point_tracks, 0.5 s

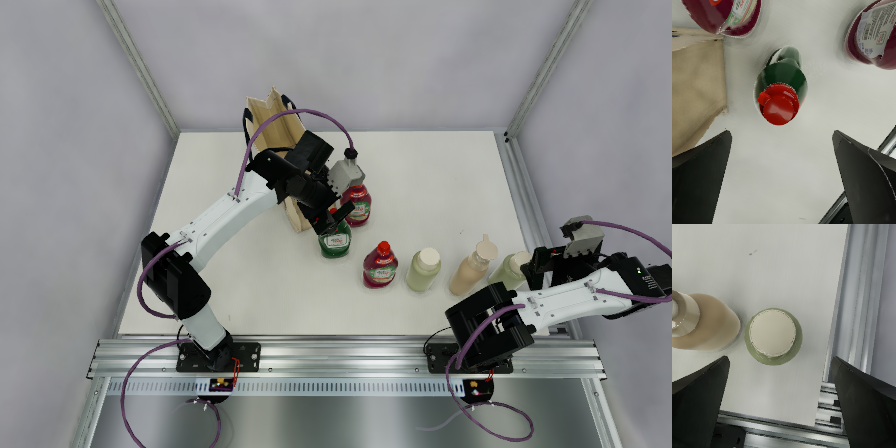R 455 89 801, -12 -42 90, 98 -17 6, 85. L -26 -18 869, 47 24 85, 47 75 -47, 85. Camera 938, -1 -52 -86
0: (582.8, 297.1, 0.693)
1: (520.1, 268.4, 0.798)
2: (565.3, 260.2, 0.804)
10: (296.5, 202.0, 0.768)
11: (335.2, 233.1, 0.845)
12: (315.2, 200.7, 0.894)

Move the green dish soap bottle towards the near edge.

0: (578.6, 300.7, 0.698)
1: (515.2, 274.1, 0.802)
2: (558.6, 267.2, 0.815)
10: (313.7, 207.4, 0.818)
11: (344.8, 238.3, 0.900)
12: (324.8, 207.2, 0.947)
